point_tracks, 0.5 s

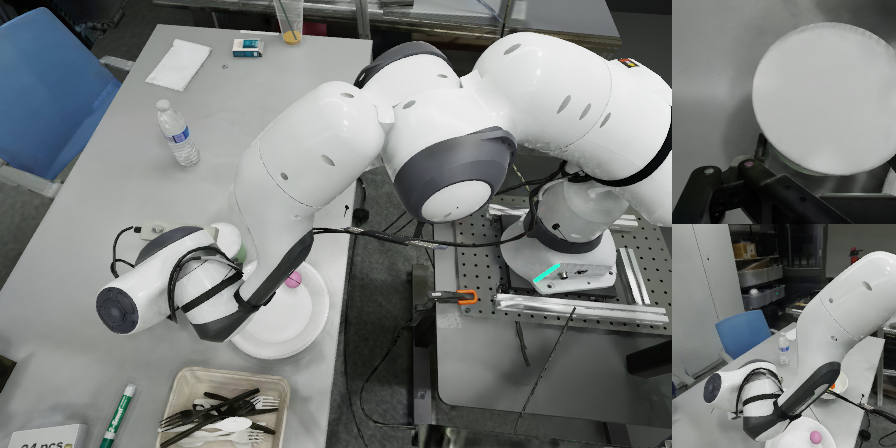R -264 81 868, 10 -11 99, 99 11 -9, 86. Camera 776, 0 -51 -86
0: (192.5, 273.0, 0.749)
1: (194.5, 257.6, 0.872)
2: (240.5, 263.1, 0.863)

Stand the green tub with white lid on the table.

0: (191.1, 266.1, 0.762)
1: (195.3, 249.7, 0.883)
2: (234.9, 254.3, 0.877)
